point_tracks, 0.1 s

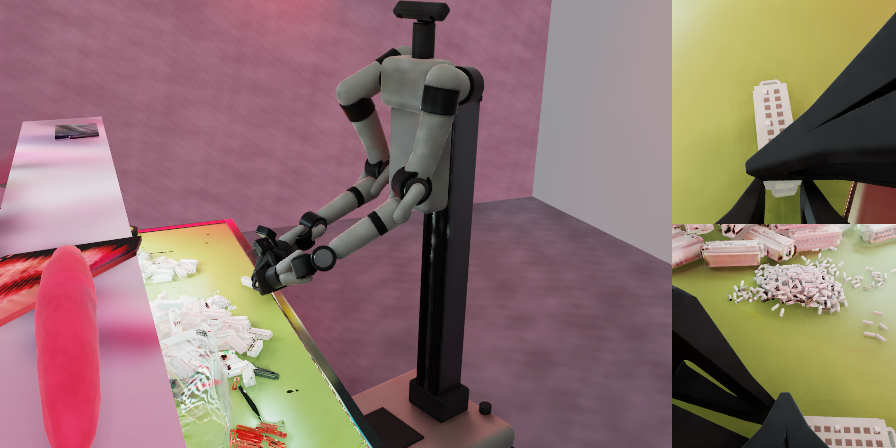R -221 145 1913, -56 60 -57, -80 -21 57, 0. L -212 165 1911, -58 27 77, 74 -22 64, 16. Base. Camera 825, 0 -94 -34
0: (281.6, 250.2, 1.981)
1: (257.3, 278.6, 1.907)
2: (251.9, 276.7, 1.918)
10: (280.8, 275.2, 1.819)
11: (263.0, 283.0, 1.923)
12: (252.3, 286.6, 1.900)
base: (0.000, 0.000, 0.000)

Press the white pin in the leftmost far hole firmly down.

0: (285.6, 256.0, 1.996)
1: (262.4, 285.9, 1.925)
2: (257.1, 284.0, 1.937)
10: (281.4, 275.9, 1.820)
11: (263.1, 284.2, 1.922)
12: (254.4, 287.2, 1.904)
base: (0.000, 0.000, -0.001)
